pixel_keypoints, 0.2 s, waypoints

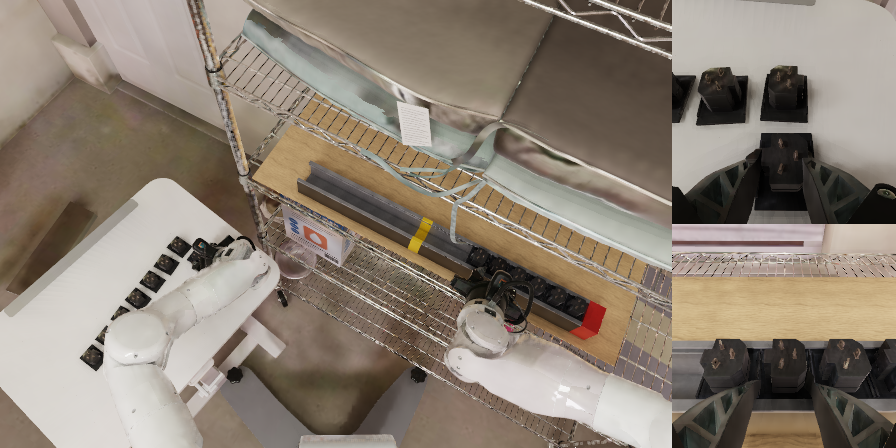R 324 112 1023, 39 -39 83, 87 46 -19, 39. L -356 91 1291, -62 -2 78, 50 -79 37, 29. Camera 1206, 2 -43 -90

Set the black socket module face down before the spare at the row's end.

R645631504641577505664595506 L386557501373537503359565499
